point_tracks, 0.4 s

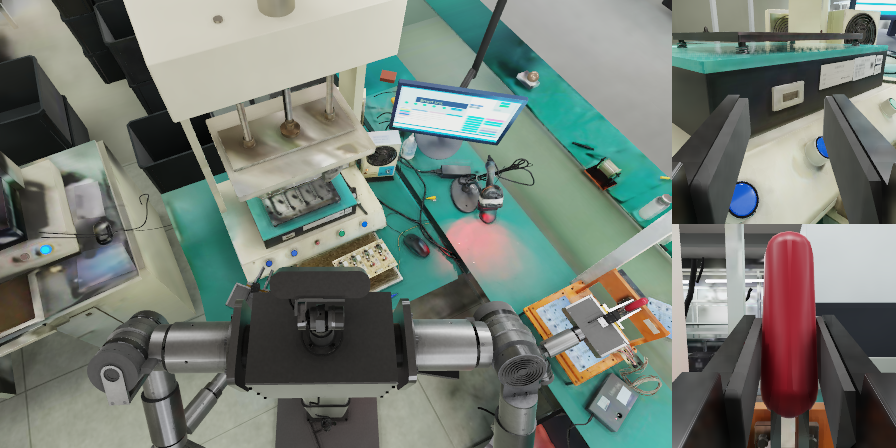R 824 231 1099, 87 -48 -8, 41 80 -43, 18. L -240 167 1369, 35 -85 39, 94 31 -16, 26. Camera 1401, 1 -48 -88
0: (592.0, 326.7, 1.108)
1: (626.9, 300.7, 1.107)
2: (636.8, 312.9, 1.090)
10: (251.8, 304.1, 1.322)
11: (272.9, 274.2, 1.366)
12: (260.9, 269.8, 1.373)

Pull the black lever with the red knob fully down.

0: (573.6, 335.6, 1.147)
1: (605.5, 311.7, 1.158)
2: (614.2, 322.8, 1.143)
10: (251.8, 304.1, 1.322)
11: (272.8, 274.1, 1.366)
12: (260.9, 269.8, 1.373)
